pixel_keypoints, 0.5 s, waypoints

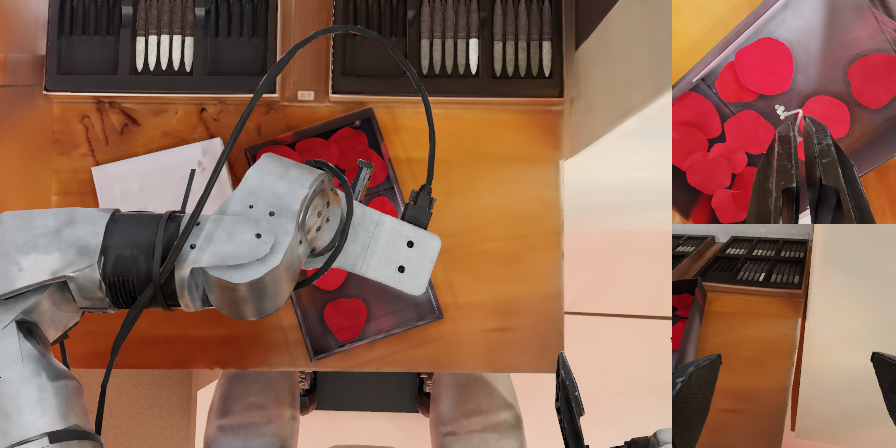R 220 103 576, -12 -91 40, 99 -13 1, 82. L 8 18 651, 24 18 95, -35 93 -9, 2. Camera 709, -2 -10 -99

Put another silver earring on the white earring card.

R829901500 L327398503386467503394439502
